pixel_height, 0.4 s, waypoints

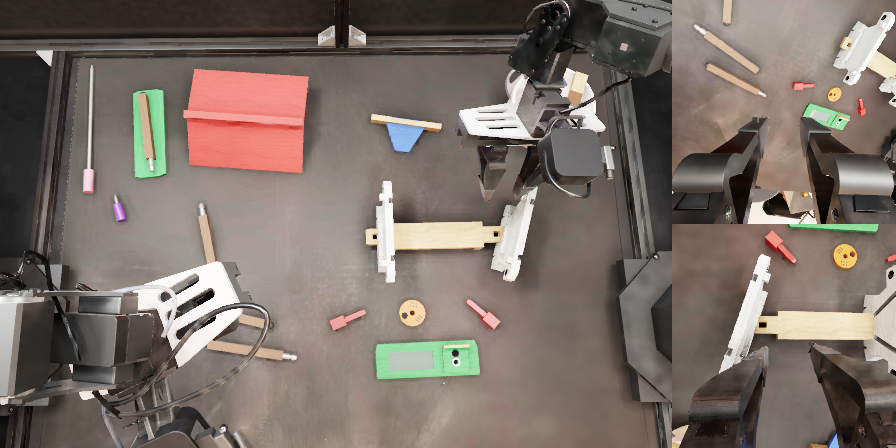R 198 584 160, -5 82 -57, -99 -10 -7, 31. L -116 470 12, 27 96 6, 86 -27 43, 23. Camera 705, -1 98 20, 100 1 0

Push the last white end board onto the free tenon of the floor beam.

R510200113506493493499 L200328236494496498501
